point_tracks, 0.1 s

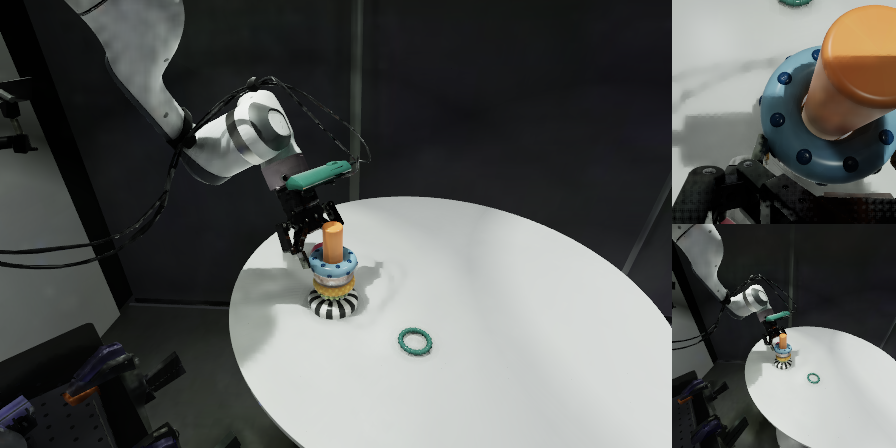R -25 72 713, 38 92 11, -69 36 -62, 87. Camera 512, -2 -87 -49
0: (300.8, 205.2, 0.700)
1: (341.7, 248.5, 0.746)
2: (304.2, 271.0, 0.680)

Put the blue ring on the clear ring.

0: (299.8, 204.7, 0.700)
1: (340.8, 248.1, 0.746)
2: (303.1, 270.5, 0.679)
